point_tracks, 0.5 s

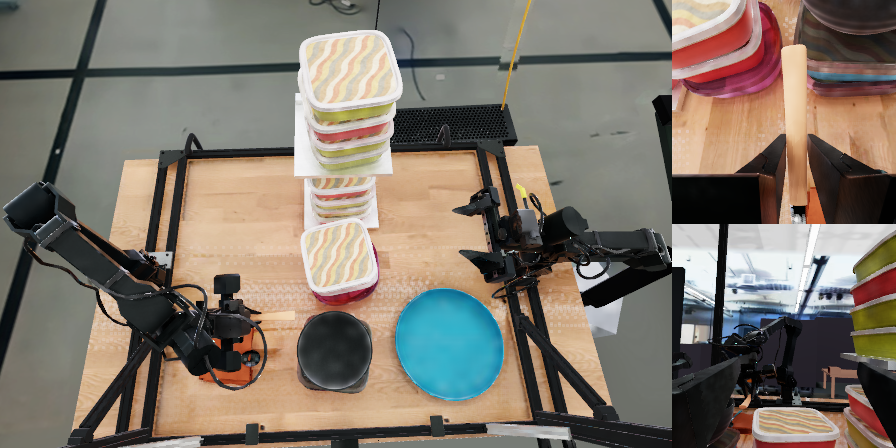R 239 13 730, -94 -10 -34, -4 -93 38, 80. L -172 201 815, 65 9 76, 5 99 -16, 14. Camera 968, 0 -38 -92
0: (509.9, 236.5, 0.771)
1: (465.1, 255.8, 0.712)
2: (456.8, 207.2, 0.749)
10: (204.9, 324.1, 0.724)
11: (255.9, 325.9, 0.813)
12: (255.6, 309.8, 0.818)

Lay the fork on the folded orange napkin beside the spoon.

0: (509.9, 236.5, 0.771)
1: (465.1, 255.7, 0.711)
2: (456.9, 207.1, 0.749)
10: (190.0, 338.2, 0.756)
11: (239.8, 336.2, 0.847)
12: (240.0, 326.9, 0.850)
